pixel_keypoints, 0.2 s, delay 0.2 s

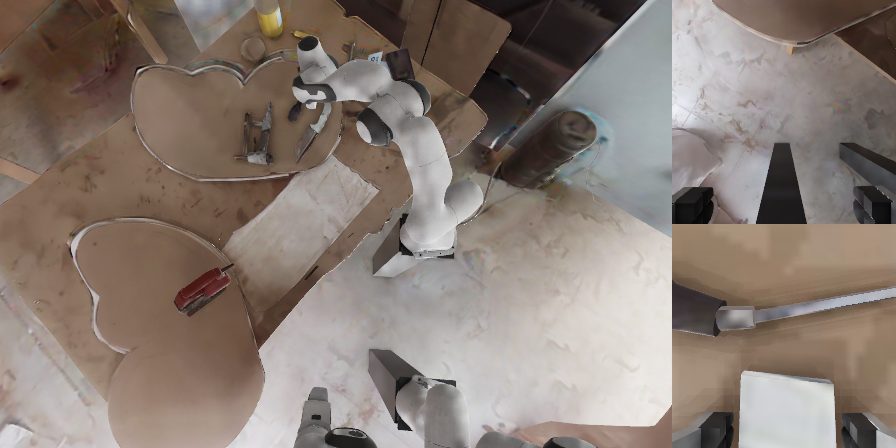R -84 -551 1390, 3 21 98, 15 -97 20, 60. L -48 533 879, 1 24 97, 7 -97 24, 78. Camera 1289, 0 -25 -97

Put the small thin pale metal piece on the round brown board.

R477273489479317489482288491
